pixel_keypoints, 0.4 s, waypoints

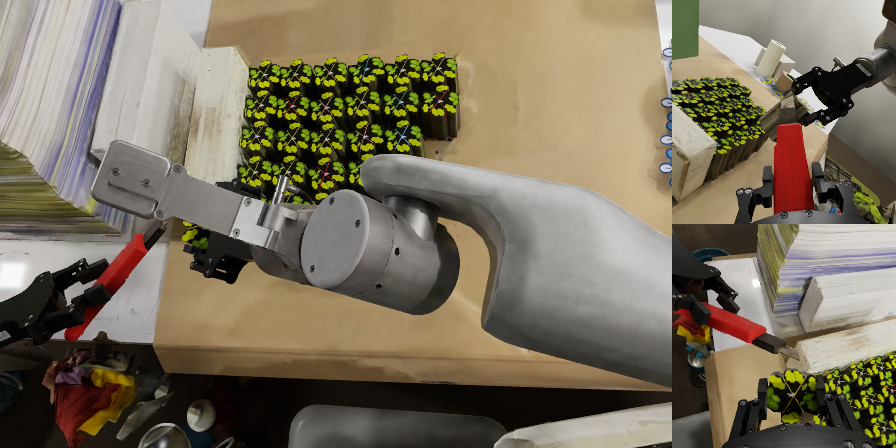R -123 2 567, -60 -7 80, 27 -96 12, 42. L -242 60 597, 92 -40 3, 24 48 -84, 37. Camera 708, -24 -33 -91

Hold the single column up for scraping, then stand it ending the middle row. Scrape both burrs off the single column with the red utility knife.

R436519499368519504374489495 L162673501272608528274591476
